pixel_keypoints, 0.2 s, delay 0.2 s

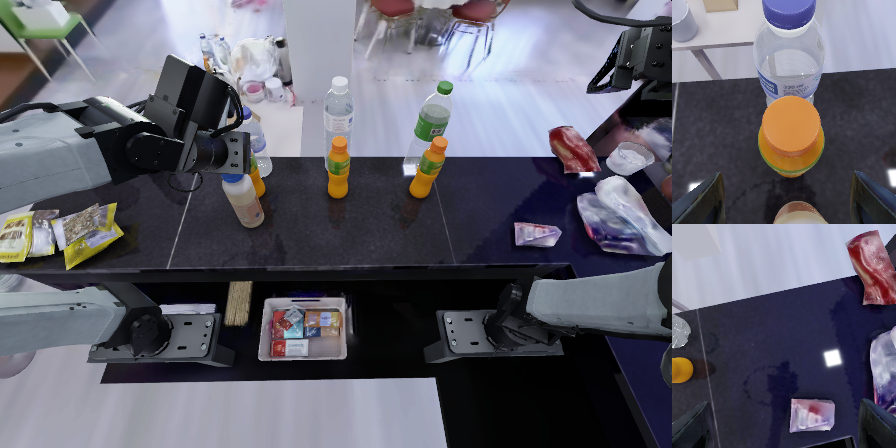R 401 -191 391, 9 -4 100, 98 17 -8, 70. L -197 -134 522, -1 -23 97, 100 6 2, 62. Camera 554, 2 -51 -86

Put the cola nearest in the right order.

R881214500754290499818302500 L308350447370348456319352446
